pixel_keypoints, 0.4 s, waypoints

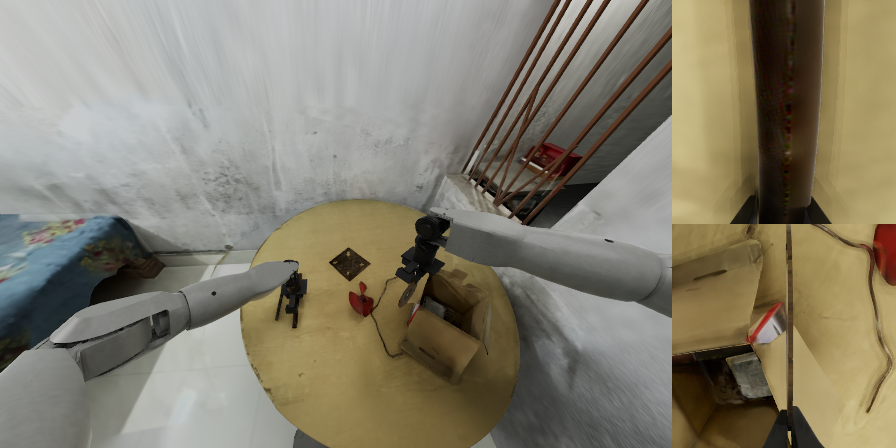R 258 179 602, 3 84 54, -64 -40 66, 2. L -171 325 841, 1 72 69, -100 3 -3, 21. Base. Camera 817, 0 -74 -67

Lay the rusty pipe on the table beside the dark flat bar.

R581544499577584514574581502 L458588500455608500470608500 B500500500
